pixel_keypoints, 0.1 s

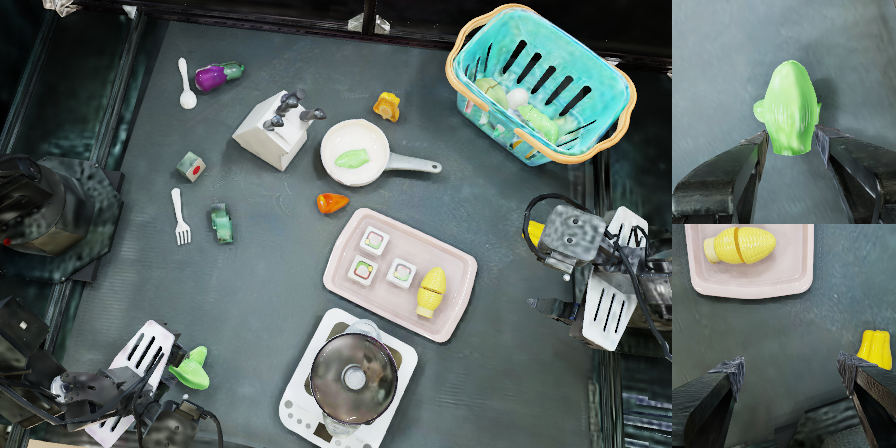R 267 70 551, -33 11 94, 43 -87 25, 62. L -230 206 619, 22 21 95, -50 86 -7, 31. Camera 699, 1 -26 -96

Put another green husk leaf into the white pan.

R799584500697628499718537501 L310682492360692495370644496
